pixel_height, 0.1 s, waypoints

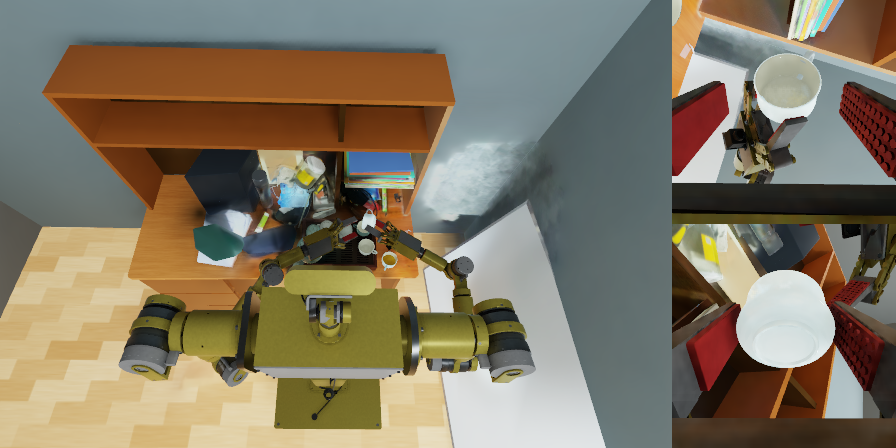R 153 1117 590, -87 -15 48, -34 -53 -78, 59. L 95 1115 576, 87 5 49, -9 -96 26, 75. Camera 1349, 2 88 47, 100 -2 0

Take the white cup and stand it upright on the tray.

R371224232500500500493 L361225234500499500508
